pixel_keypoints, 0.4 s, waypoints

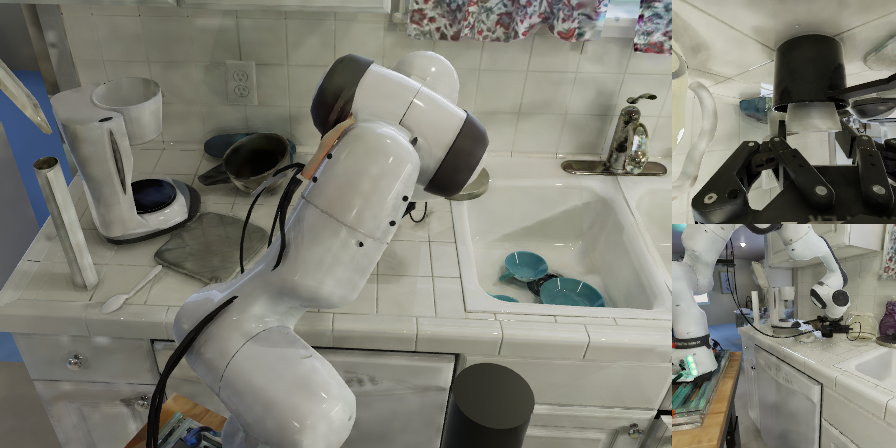R -22 -90 1440, -65 -2 76, -69 45 -57, 55. Camera 1095, 0 -78 -62

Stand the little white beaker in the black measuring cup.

R526445507496442499484452515
